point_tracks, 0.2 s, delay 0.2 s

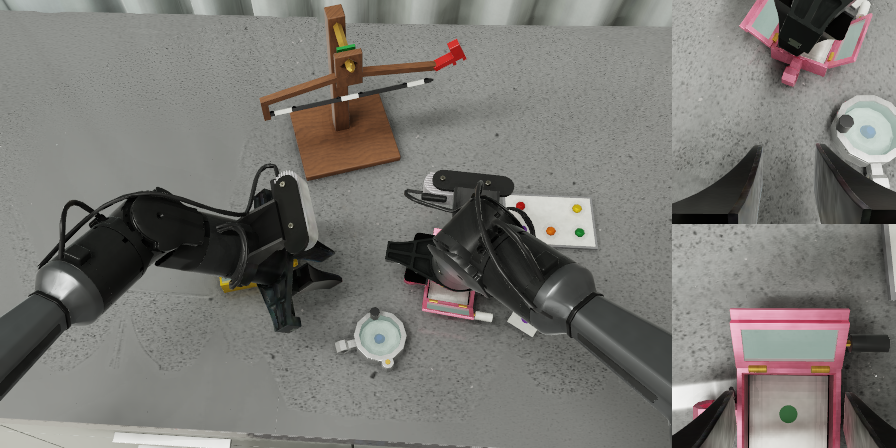R 136 53 728, 9 19 98, 98 17 -12, 55. L -16 47 691, 71 20 68, 20 86 -46, 26. Camera 715, -4 -47 -88
0: (465.7, 254.4, 0.611)
1: (421.9, 264.1, 0.733)
2: (486.5, 275.4, 0.724)
10: (231.4, 248.8, 0.609)
11: (325.4, 286.5, 0.680)
12: (317.2, 248.7, 0.701)

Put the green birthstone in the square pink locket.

0: (525.4, 219.9, 0.594)
1: (490.1, 234.9, 0.714)
2: (528.2, 245.6, 0.706)
10: (231.5, 248.8, 0.609)
11: (325.6, 286.8, 0.680)
12: (317.4, 248.4, 0.701)
